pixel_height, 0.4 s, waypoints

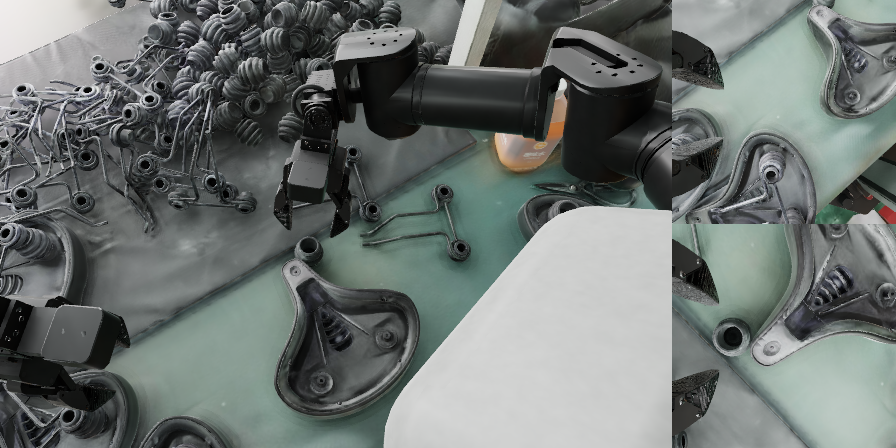R -42 794 347, -11 93 -35, -98 -6 16, 65. L -267 644 100, 25 97 -4, -14 0 -99, 50. Camera 873, 0 91 41, 100 0 0

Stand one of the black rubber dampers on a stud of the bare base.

R309252029500500500501 L116367229500500500500
